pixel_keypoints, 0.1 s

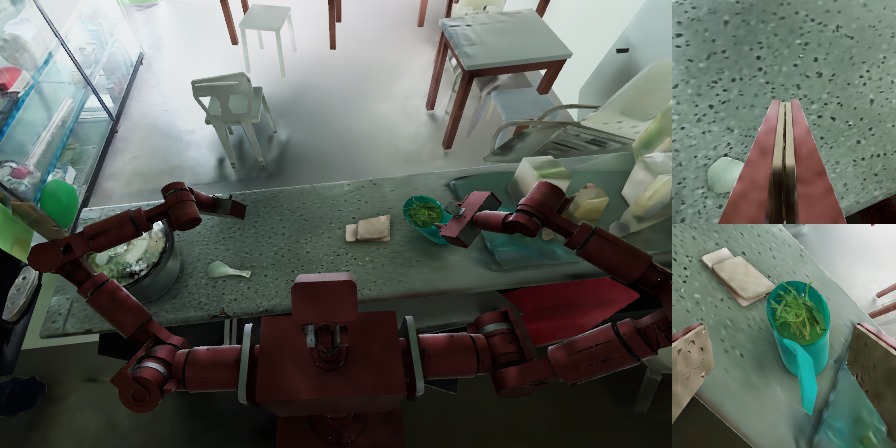R 304 -21 979, -25 -8 97, 63 -77 10, 66. L -312 -29 1103, 22 16 96, 96 12 -25, 0. Camera 1124, -2 -55 -84

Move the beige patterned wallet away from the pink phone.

R622478538591498532604466536 L403477528424487525419486525
